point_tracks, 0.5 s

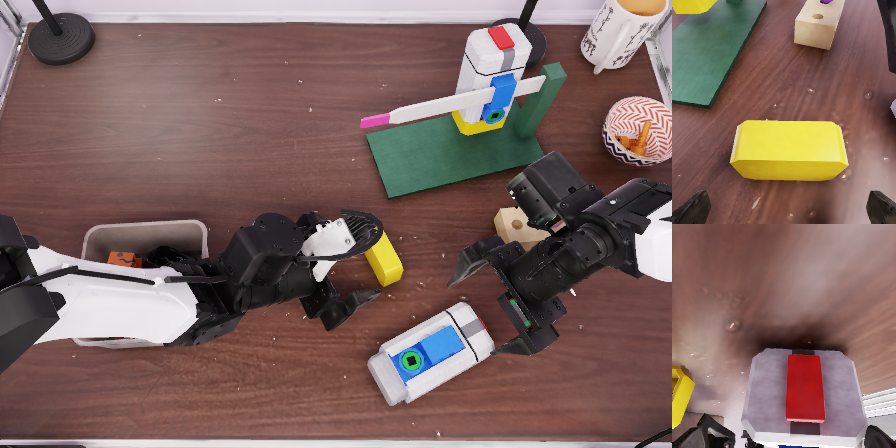R 180 114 673, -47 54 69, 48 82 -32, 94. L 27 53 724, 77 -11 63, 43 81 -39, 94. Camera 723, 0 -43 -90
0: (550.2, 268.1, 0.589)
1: (454.0, 276.0, 0.691)
2: (504.7, 354.7, 0.655)
10: (282.1, 278.3, 0.648)
11: (375.4, 299.3, 0.701)
12: (337.9, 228.8, 0.746)

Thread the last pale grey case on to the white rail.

0: (529.1, 290.6, 0.617)
1: (441.5, 299.4, 0.719)
2: (491.4, 375.6, 0.678)
10: (305.0, 270.7, 0.667)
11: (394.9, 292.8, 0.718)
12: (358.4, 223.0, 0.762)
